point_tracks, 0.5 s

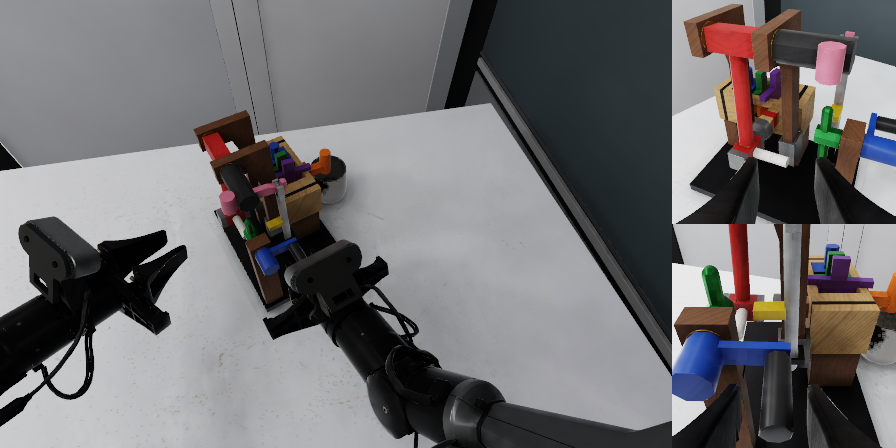R -43 54 548, -49 -46 75, 86 -42 30, 31. L -206 30 497, 57 -49 66, 81 48 -34, 30. Camera 646, 0 -58 -81
0: (349.8, 321.4, 0.459)
1: (287.0, 273.4, 0.540)
2: (320.6, 256.0, 0.556)
10: (67.5, 311.1, 0.418)
11: (180.5, 259.2, 0.489)
12: (153.0, 238.6, 0.505)

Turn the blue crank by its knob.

0: (349.4, 319.3, 0.458)
1: (287.7, 271.2, 0.541)
2: (319.4, 255.0, 0.555)
10: (67.6, 311.3, 0.418)
11: (180.5, 259.2, 0.489)
12: (152.9, 238.6, 0.505)
